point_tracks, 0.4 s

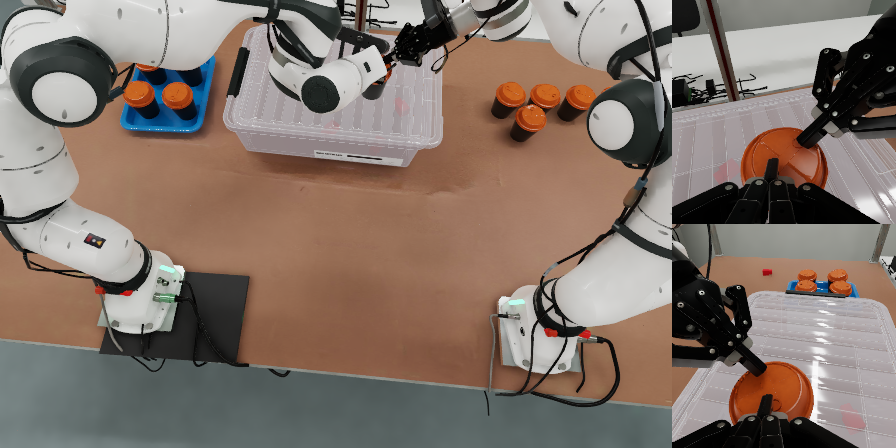R 134 -427 975, -81 29 51, -10 -93 36, 0. L 84 -406 968, 33 -49 81, 91 39 -14, 0. Camera 1038, 1 -37 -93
0: (430.8, 34.2, 0.913)
1: (388.1, 62.6, 0.971)
2: (386.9, 56.7, 0.979)
10: (355.1, 74.2, 0.871)
11: (372.2, 67.7, 0.966)
12: (365.0, 65.1, 0.969)

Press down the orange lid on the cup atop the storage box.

0: (427.3, 34.9, 0.925)
1: (385.1, 62.6, 0.982)
2: (383.9, 56.8, 0.989)
10: (355.5, 76.1, 0.876)
11: (372.5, 69.8, 0.972)
12: (365.3, 67.4, 0.975)
